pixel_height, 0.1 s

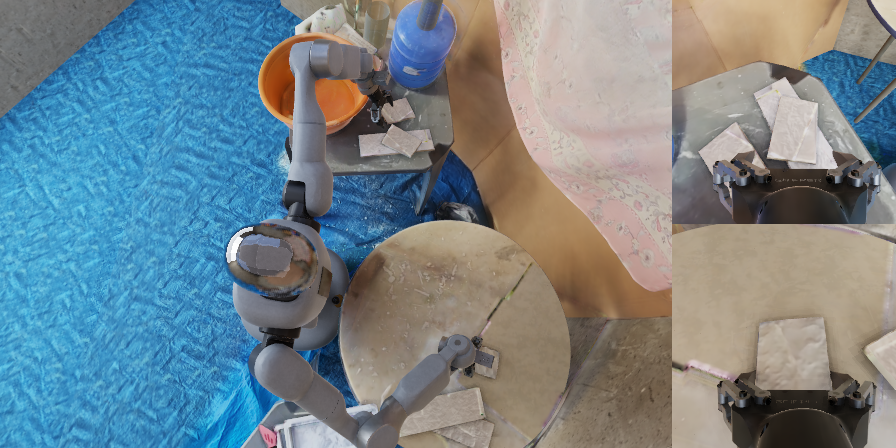R 514 1476 -147, 47 86 -17, -35 0 -94, 94. L 209 1381 770, 46 87 -19, -38 0 -93, 102. Camera 1532, 0 97 24, 100 0 0

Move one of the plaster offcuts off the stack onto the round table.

R476358052499500501508 L389117150500500500500
